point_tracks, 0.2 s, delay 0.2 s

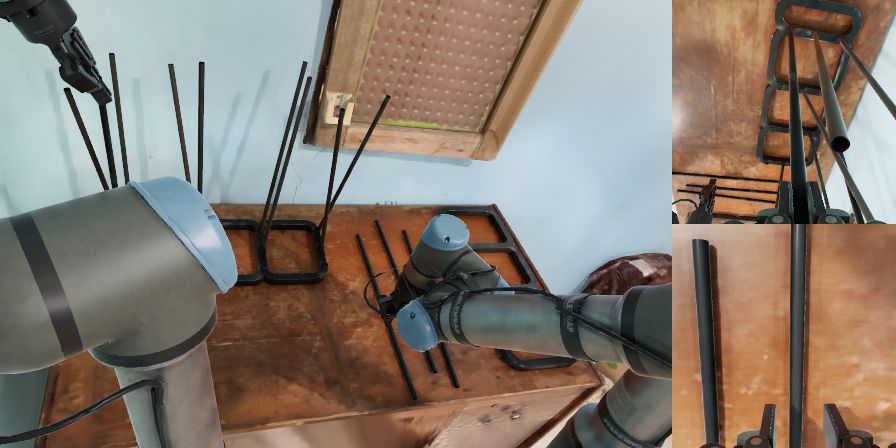R 133 215 1092, -22 67 71, -95 3 -32, 34. L -367 -203 762, 21 58 79, -35 -71 61, 12. Camera 920, 20 -69 -69
0: (413.1, 289.3, 1.007)
1: (406.0, 318.8, 1.101)
2: (384.2, 321.0, 1.084)
10: (50.3, 25.1, 0.667)
11: (101.1, 88.4, 0.771)
12: (102.3, 99.6, 0.752)

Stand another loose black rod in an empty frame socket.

0: (411.2, 289.2, 1.013)
1: (405.7, 320.3, 1.104)
2: (383.8, 322.4, 1.088)
10: (51.3, 26.1, 0.668)
11: (102.2, 91.3, 0.769)
12: (102.9, 98.3, 0.757)
